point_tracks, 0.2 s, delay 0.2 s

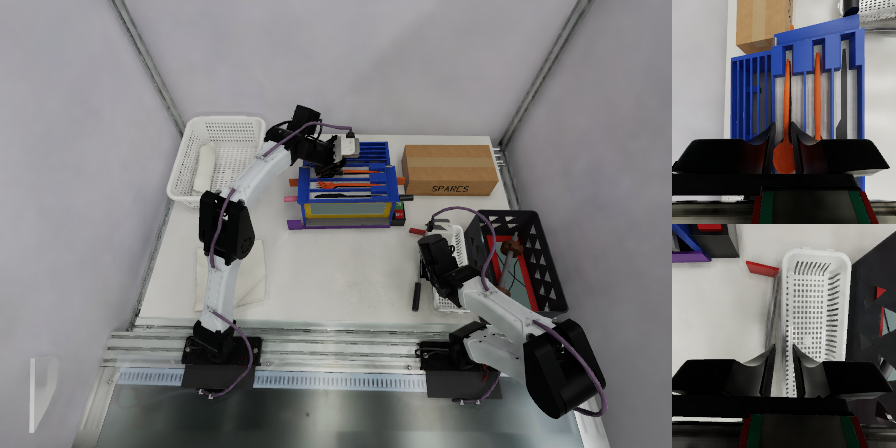R 273 115 992, 14 -24 96, 99 0 -15, 25. L 15 -161 1004, 77 14 62, 3 97 -25, 22. Camera 960, 0 -51 -86
0: (437.8, 281.1, 0.877)
1: (424.0, 264.3, 0.996)
2: (440.3, 264.6, 0.989)
10: (306.8, 156.9, 0.929)
11: (341.4, 174.6, 0.998)
12: (340.9, 161.2, 1.009)

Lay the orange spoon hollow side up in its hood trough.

0: (442.1, 275.2, 0.846)
1: (427.3, 258.6, 0.965)
2: (444.2, 258.8, 0.958)
10: (306.7, 157.9, 0.929)
11: (341.3, 176.3, 0.997)
12: (341.0, 163.0, 1.009)
